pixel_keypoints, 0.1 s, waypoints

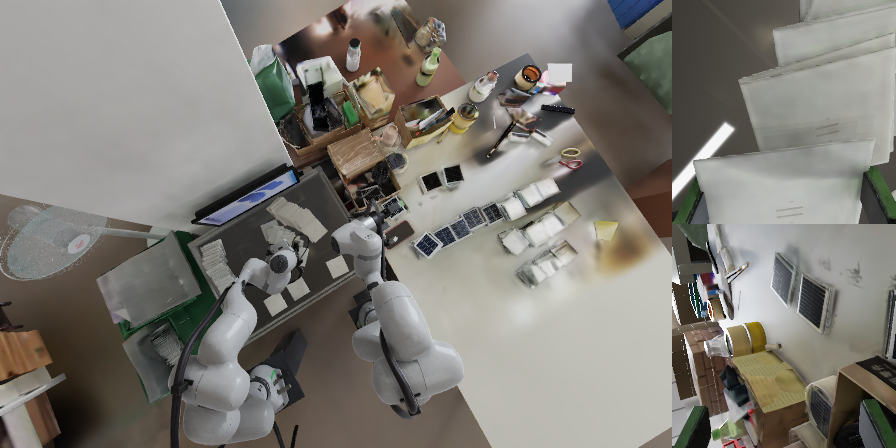R 250 -68 1103, 75 -42 52, -38 37 85, 91. L -198 156 1319, 4 2 100, 21 -98 2, 89. Camera 1364, 0 -14 -99

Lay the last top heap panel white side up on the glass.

R540493499567467500552484500 L462558498471544498462569497
